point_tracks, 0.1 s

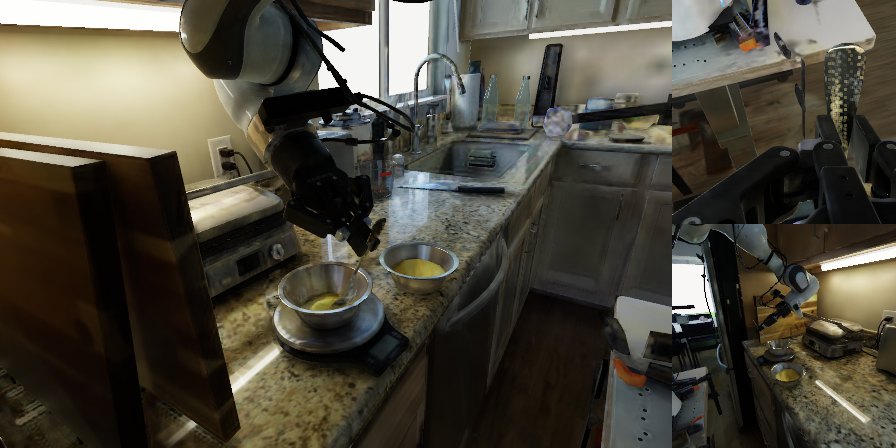R 34 21 444, 56 74 -37, -78 33 -52, 15. Camera 374, -6 -92 -39
0: (311.0, 173.5, 0.489)
1: (374.5, 236.6, 0.453)
2: (353.2, 246.9, 0.435)

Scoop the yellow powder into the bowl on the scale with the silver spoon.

0: (339.7, 159.7, 0.434)
1: (397.0, 244.9, 0.415)
2: (384.4, 250.9, 0.404)
